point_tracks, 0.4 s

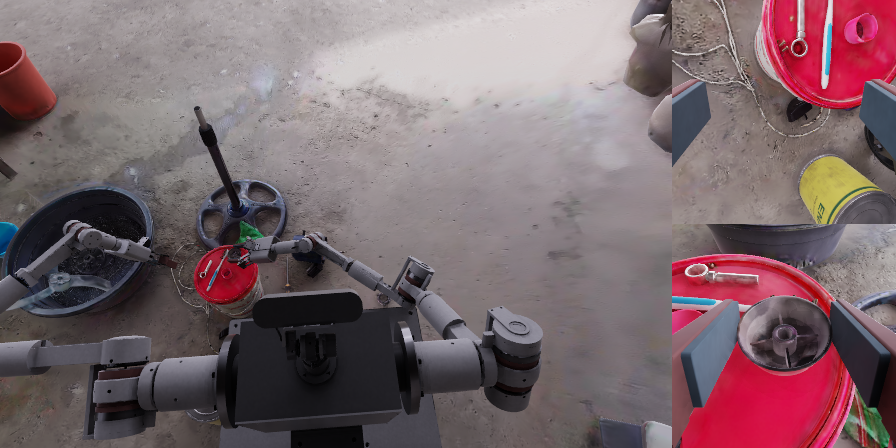R -364 106 1361, -85 12 52, 19 -84 51, 51. L -547 131 1227, 34 37 87, 92 6 -38, 77. Camera 1502, -2 -51 -86
0: (258.9, 250.8, 1.299)
1: (230.7, 262.6, 1.343)
2: (237.1, 245.1, 1.379)
10: (136.5, 253.4, 1.123)
11: (177.4, 266.2, 1.208)
12: (154.8, 263.1, 1.245)

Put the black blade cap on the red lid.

0: (260.1, 253.2, 1.314)
1: (232.8, 262.8, 1.362)
2: (237.6, 249.6, 1.389)
10: (136.5, 253.2, 1.123)
11: (177.5, 266.2, 1.208)
12: (154.7, 263.1, 1.245)
